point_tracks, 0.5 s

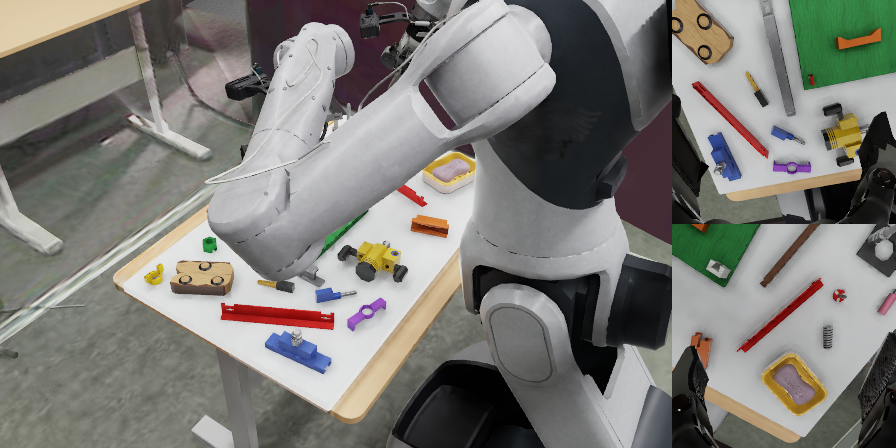R 113 -306 1340, -46 67 57, 2 -64 77, 109. L -103 -117 1112, -30 50 81, 72 -44 53, 110. Camera 883, 0 -77 -64
0: (419.5, 33.1, 1.271)
1: (390.4, 95.4, 1.290)
2: (387.9, 67.3, 1.390)
10: (294.0, 114.3, 1.015)
11: (305.0, 144.3, 1.147)
12: (248.6, 172.3, 1.078)

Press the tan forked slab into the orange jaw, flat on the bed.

0: (419.9, 31.6, 1.271)
1: (394.2, 95.4, 1.290)
2: (389.7, 67.4, 1.390)
10: (293.7, 114.9, 1.015)
11: (304.4, 144.9, 1.147)
12: (248.1, 172.6, 1.078)
